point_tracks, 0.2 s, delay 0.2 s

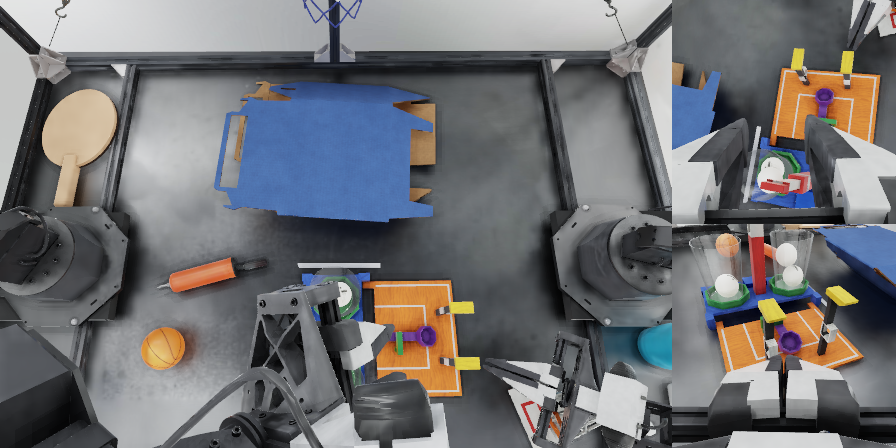R 226 205 569, -86 -22 47, 37 -90 24, 0. L 44 107 320, 63 -10 77, 19 98 -3, 33. Camera 688, -1 -29 -96
0: (588.8, 401.8, 0.513)
1: (490.9, 372.6, 0.567)
2: (494.6, 359.0, 0.571)
10: (281.7, 430.2, 0.227)
11: (396.2, 388.1, 0.319)
12: (383.6, 323.6, 0.321)

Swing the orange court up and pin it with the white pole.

0: (589.9, 402.5, 0.512)
1: (491.7, 373.8, 0.566)
2: (495.4, 360.1, 0.571)
10: (162.7, 365.8, 0.282)
11: (311.5, 379.7, 0.344)
12: (304.4, 302.8, 0.356)
